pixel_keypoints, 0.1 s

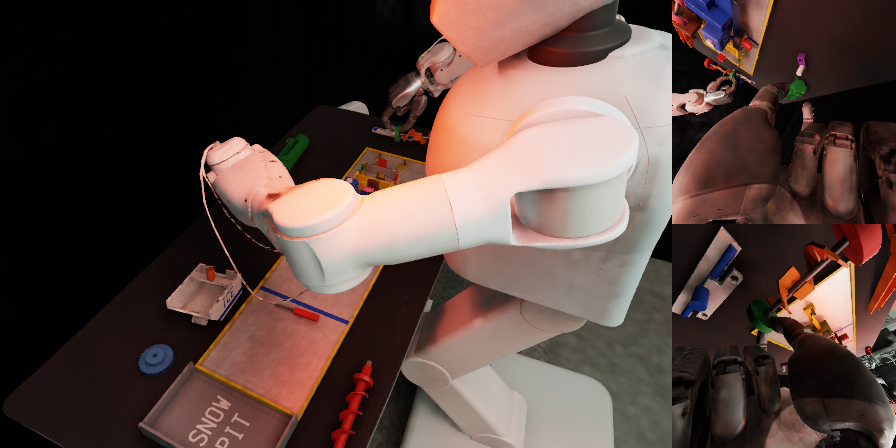R 180 -274 1318, -5 82 56, 94 24 -26, 9, tips -47 -84 192, -45 -101 193, -28 -77 96, -8 -81 90, 9 -89 81. L -174 -110 1029, 28 36 89, -82 -39 41, 31, tips -54 73 195, -52 113 196, -29 79 95, -10 81 92, 9 87 82. Camera 765, 0 -73 -68

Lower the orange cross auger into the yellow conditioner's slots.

R566286464556349465564350467i500500500 L399388500415421501433435499t500500500i500500500r500500500l500500500
